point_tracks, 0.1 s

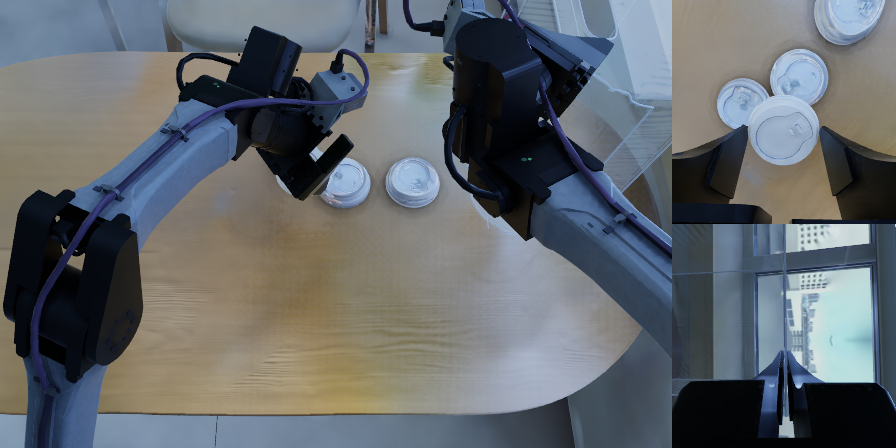R 267 -181 653, 62 -67 42, 15 -42 -89, 2. L -43 -85 898, 48 8 88, 55 75 -37, 80. Camera 848, 0 -44 -90
0: (539.5, 117.4, 0.603)
1: (590.3, 54.8, 0.663)
2: (601.6, 40.1, 0.643)
10: (255.7, 148.8, 0.793)
11: (324.8, 189.8, 0.880)
12: (287.1, 139.4, 0.917)

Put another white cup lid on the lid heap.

0: (539.5, 117.4, 0.603)
1: (591.0, 54.1, 0.662)
2: (601.0, 41.0, 0.644)
10: (255.7, 148.8, 0.793)
11: (321.3, 185.1, 0.884)
12: (290.4, 143.7, 0.913)
